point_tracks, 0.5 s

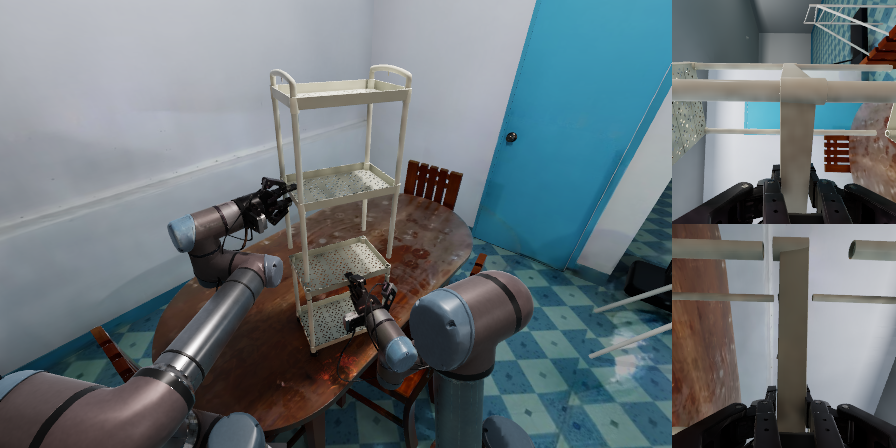R 44 179 981, -39 -49 78, -2 -84 -54, 27. L -116 -87 837, 73 -37 57, 1 84 54, 27. Camera 1005, -1 -84 -54
0: (366.9, 305.0, 0.887)
1: (349.5, 284.5, 0.993)
2: (349.6, 273.7, 0.968)
10: (255.8, 207.4, 0.769)
11: (294.7, 200.1, 0.850)
12: (293.4, 184.9, 0.824)

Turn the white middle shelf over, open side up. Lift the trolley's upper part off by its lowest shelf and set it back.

0: (367.2, 305.7, 0.889)
1: (349.8, 282.1, 0.988)
2: (349.8, 277.5, 0.977)
10: (255.9, 207.9, 0.770)
11: (294.5, 196.4, 0.844)
12: (293.9, 190.0, 0.833)
